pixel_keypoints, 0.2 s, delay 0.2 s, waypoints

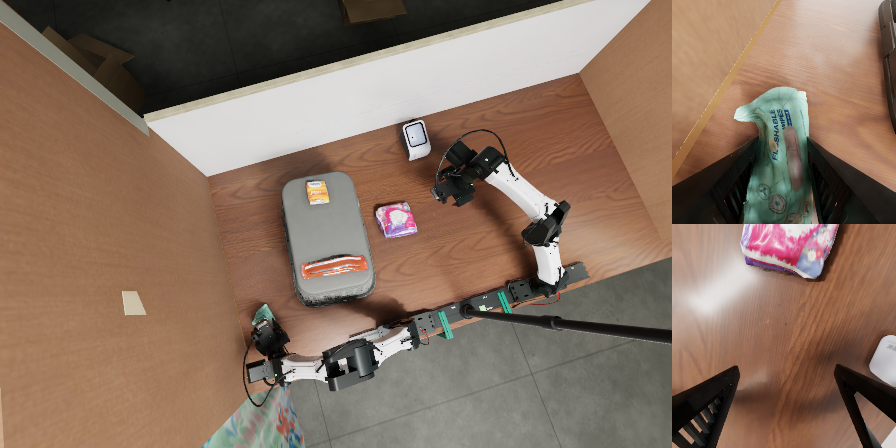R 398 -113 1117, -13 29 95, -49 -85 19, 92. L -243 360 1117, -38 -49 78, 86 -50 10, 47. Camera 1190, 0 -22 -97

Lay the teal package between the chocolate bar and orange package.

R628432501620475499601432502 L438688473438640475423654476
